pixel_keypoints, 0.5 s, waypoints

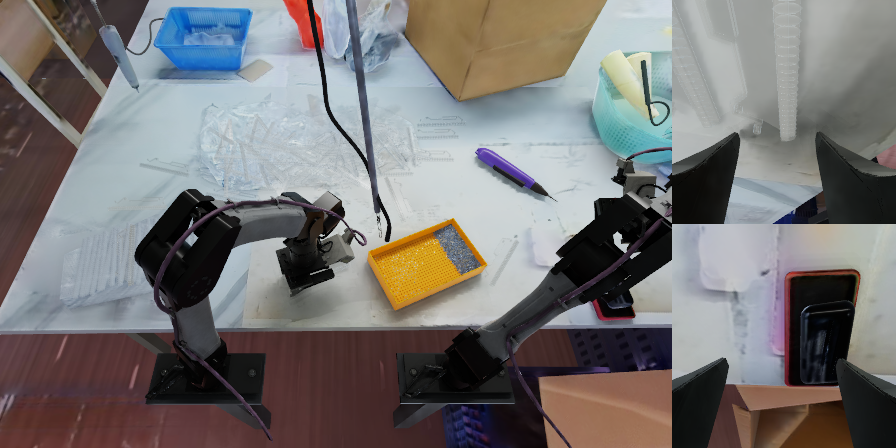R 586 48 823, -3 24 97, 100 0 3, 81. L -103 132 894, -2 57 82, 37 77 -52, 57. Camera 838, 0 -54 -84

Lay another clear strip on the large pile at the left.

R820516500749534500798534500 L462539505471600504459555507
